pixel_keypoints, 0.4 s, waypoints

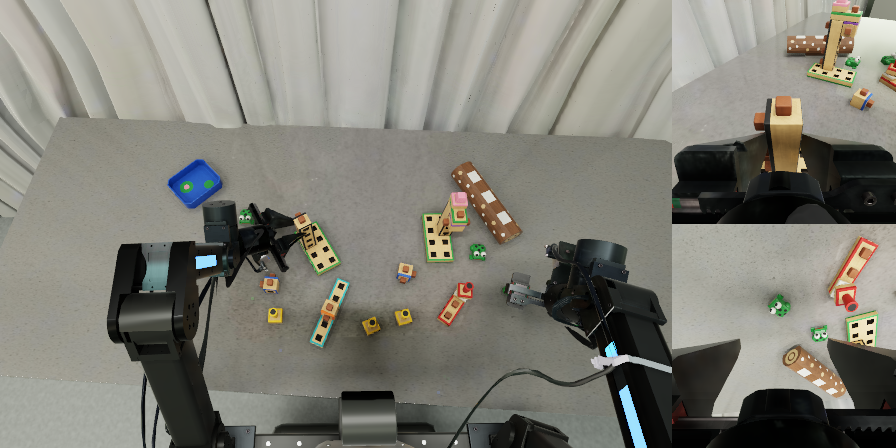R 377 142 747, 10 16 98, -95 -27 14, 79. L -83 10 895, 78 -20 59, 48 80 -37, 32. Camera 936, -2 -43 -90

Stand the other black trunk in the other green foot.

R733618500730627500676603500 L414530504463519514460508501
